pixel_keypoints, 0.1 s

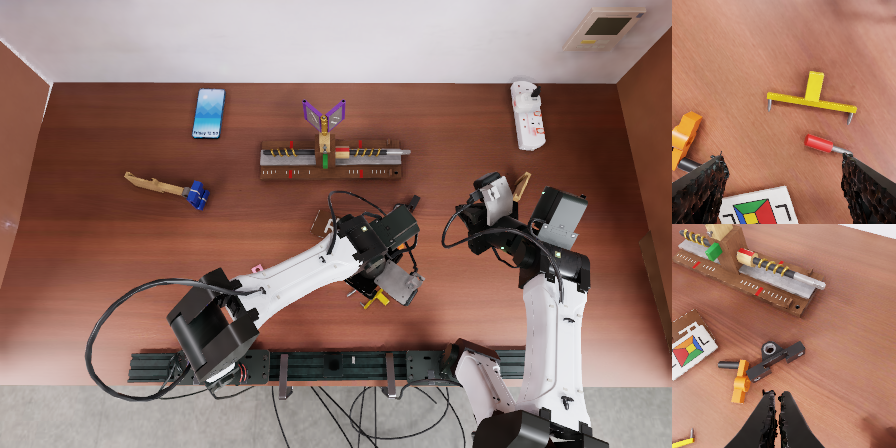R 246 -26 738, -44 -40 80, 85 -46 24, 0. L 90 109 802, 25 37 90, -59 79 -16, 60. Camera 903, 0 -31 -95

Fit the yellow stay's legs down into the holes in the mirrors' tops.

R675519500621484500629477500 L540561504532613498558569503
